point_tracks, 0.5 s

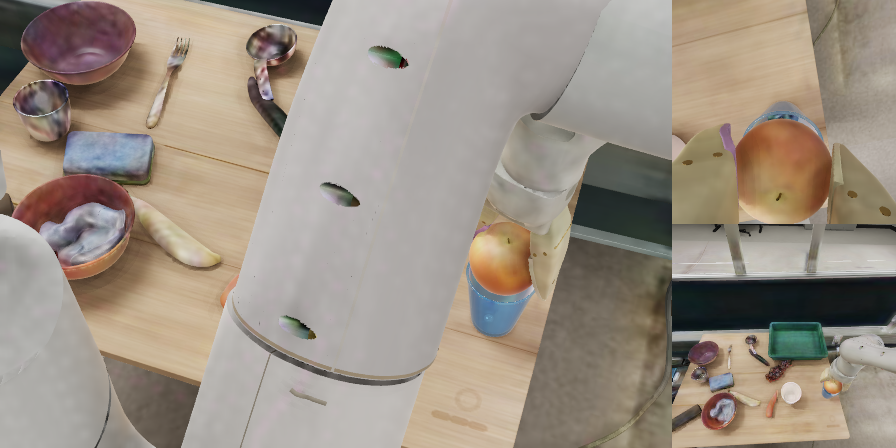R 189 42 1041, 1 64 77, 84 41 -35, 86. Camera 924, 0 -64 -77
0: (525.6, 189.6, 0.948)
1: (465.9, 242.0, 1.059)
2: (554.2, 283.8, 1.022)

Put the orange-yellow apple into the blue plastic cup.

0: (523.7, 196.7, 0.957)
1: (479.7, 255.6, 1.061)
2: (536.4, 282.6, 1.037)
